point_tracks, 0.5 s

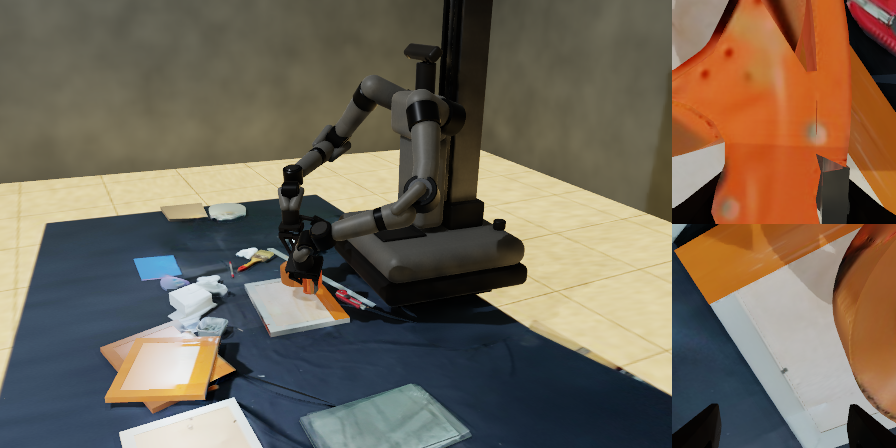R -142 78 1939, 3 94 35, -10 35 -93, 55. L -81 173 1783, 12 66 74, 97 7 -22, 44. Camera 880, 0 -94 -34
0: (290.6, 213.3, 1.897)
1: (294.5, 243.7, 1.974)
2: (290.6, 252.6, 1.903)
10: (302.4, 257.0, 1.693)
11: (319.3, 282.5, 1.776)
12: (298.7, 280.6, 1.790)

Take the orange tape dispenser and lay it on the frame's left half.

0: (284.7, 211.4, 1.948)
1: (293.6, 242.0, 2.017)
2: (281.3, 249.5, 1.954)
10: (302.4, 257.0, 1.693)
11: (312.1, 281.9, 1.780)
12: (305.7, 281.4, 1.785)
